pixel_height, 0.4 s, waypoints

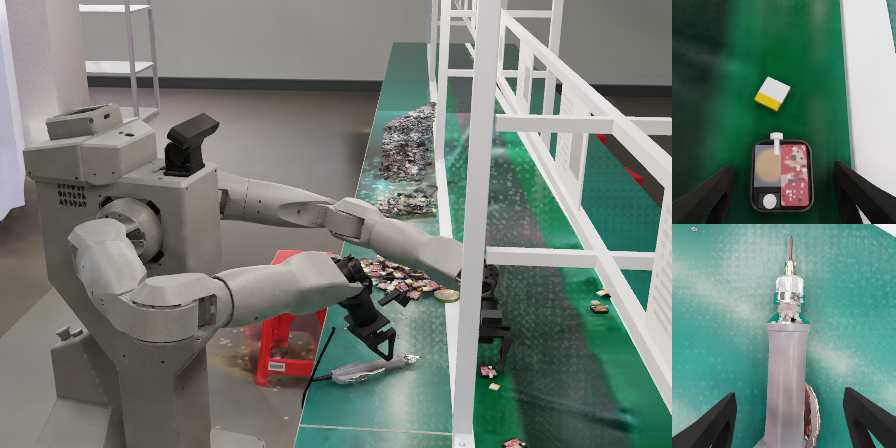R 97 847 1522, 37 91 16, 41 -1 -91, 64. L 334 894 1528, -4 72 -69, -100 0 5, 61. Base. Camera 906, 0 34 94, 100 0 0

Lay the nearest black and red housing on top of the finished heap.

R382355049500503500499 L487367012500500500501 B500500500
